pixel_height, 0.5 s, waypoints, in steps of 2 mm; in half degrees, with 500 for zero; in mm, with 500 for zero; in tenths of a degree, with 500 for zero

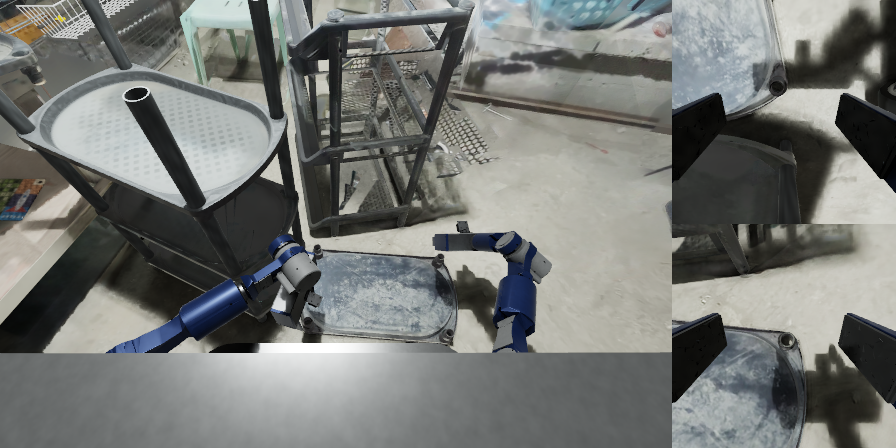R 345 808 498, -2 85 53, 100 0 3, 86. L -79 808 288, 5 100 -2, -30 -1 -96, 86. Base. Camera 980, 1 82 57, 100 -1 0

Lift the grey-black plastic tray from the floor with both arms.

R445251058500500500500 L305317058 B500500500
